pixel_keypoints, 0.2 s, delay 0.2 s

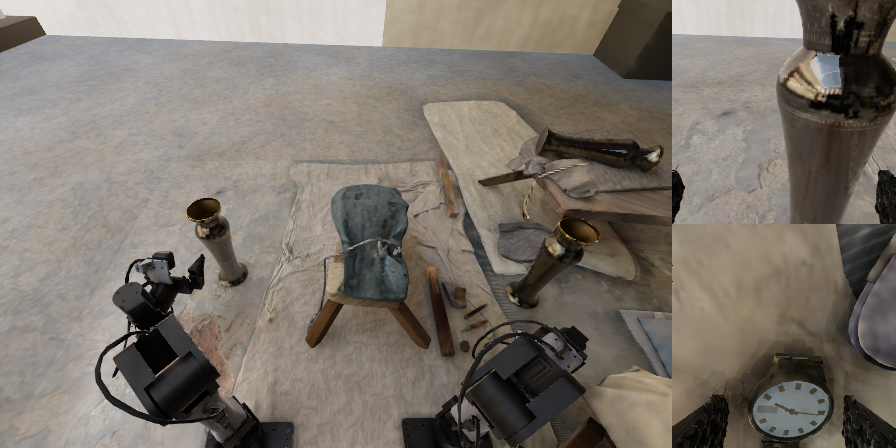R 459 416 764, 11 71 70, 92 20 -34, 57. L -405 90 809, 12 -71 69, 99 7 -10, 93. Camera 870, 0 -68 -73

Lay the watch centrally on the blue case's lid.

R695721510661737511698755508 L327609500371553500330547501
